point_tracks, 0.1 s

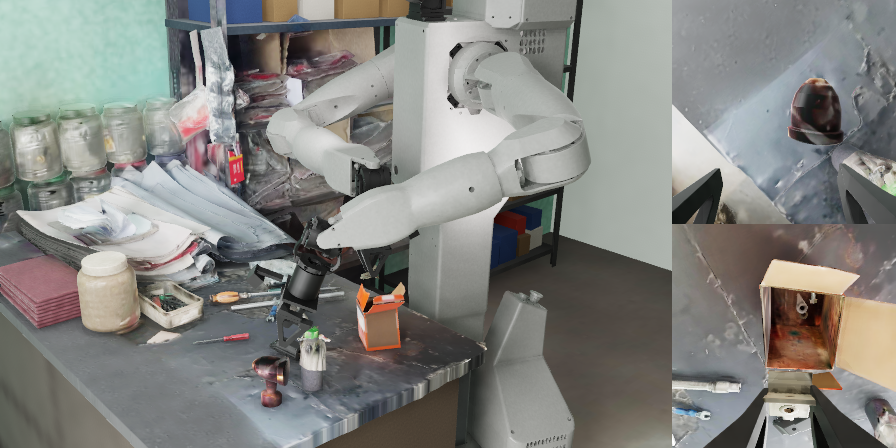R 80 103 1779, 0 93 36, 26 34 -90, 25. L -95 203 1494, -36 86 36, 5 -36 93, 71. Camera 885, 0 -94 -34
0: (372.3, 219.9, 1.736)
1: (368.7, 266.0, 1.799)
2: (374.6, 274.0, 1.758)
10: (307.7, 278.2, 1.452)
11: (288.1, 320.1, 1.537)
12: (282.9, 343.8, 1.452)

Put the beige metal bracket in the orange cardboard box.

0: (378.0, 224.2, 1.730)
1: (375.4, 272.6, 1.781)
2: (378.0, 276.2, 1.763)
10: (307.8, 278.3, 1.452)
11: (288.2, 320.0, 1.537)
12: (282.9, 344.0, 1.452)
